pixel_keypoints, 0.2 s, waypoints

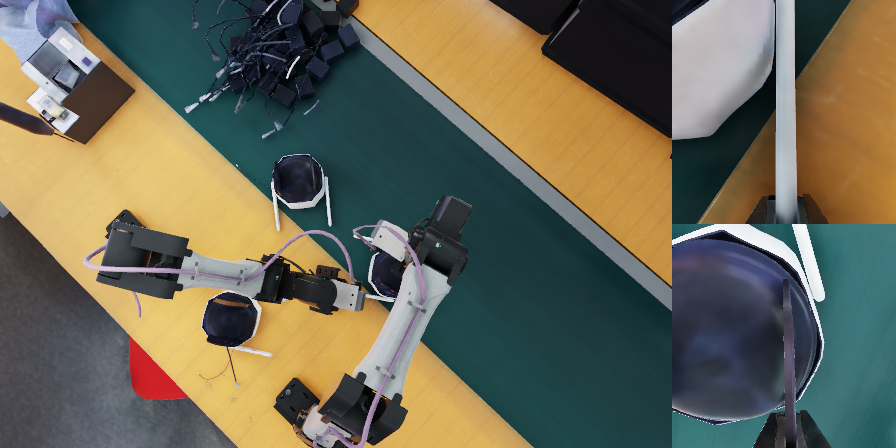R 158 69 842, 3 10 99, 49 -87 8, 3. L 32 160 946, 70 21 69, -18 98 -11, 7. Camera 983, -2 -12 -99

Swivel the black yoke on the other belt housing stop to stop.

R579540512568551510569539510 L476593502513606502515592501
